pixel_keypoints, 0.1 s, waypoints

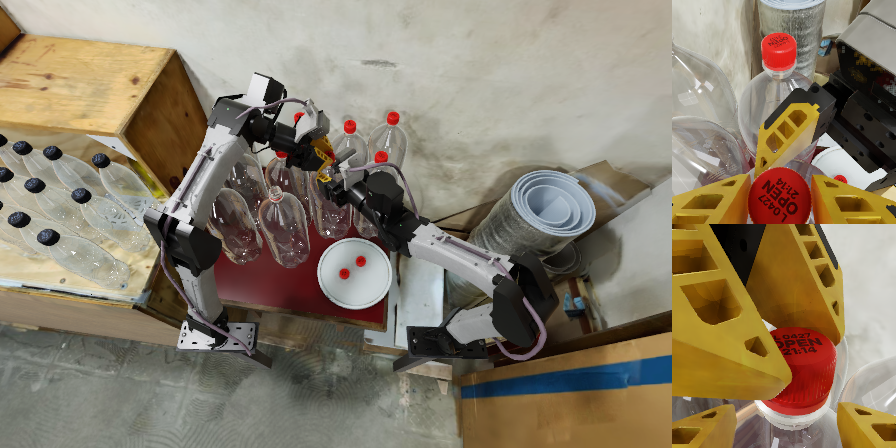R -13 -131 764, -63 -63 45, 77 -59 25, 49. L -19 -159 733, 87 25 42, -1 87 -49, 29. Camera 913, 1 -49 -87

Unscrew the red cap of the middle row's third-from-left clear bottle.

R528463500485431505504410503 L442381478492411498489390494
